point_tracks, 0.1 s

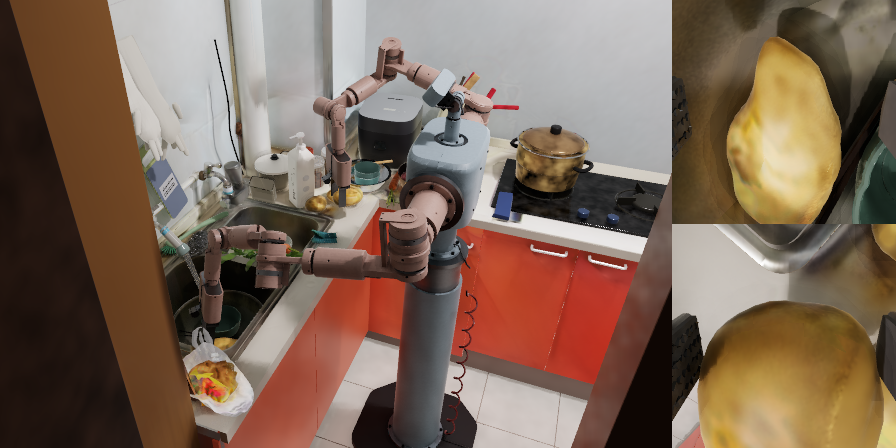R 8 -93 2105, 0 83 56, -33 -53 78, 72. L -392 338 1809, -14 91 39, -32 -41 85, 77. Camera 1394, 0 -83 -56
0: (338.3, 168.3, 2.037)
1: (342.8, 204.4, 2.069)
2: (334.0, 191.6, 2.141)
10: (210.1, 300.9, 1.763)
11: (205.6, 325.7, 1.851)
12: (210.0, 343.9, 1.768)

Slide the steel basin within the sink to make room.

0: (327.7, 161.5, 1.987)
1: (331.4, 197.1, 2.028)
2: (324.7, 187.3, 2.082)
10: (214.3, 297.2, 1.780)
11: (199.8, 321.3, 1.853)
12: (204.3, 337.7, 1.785)
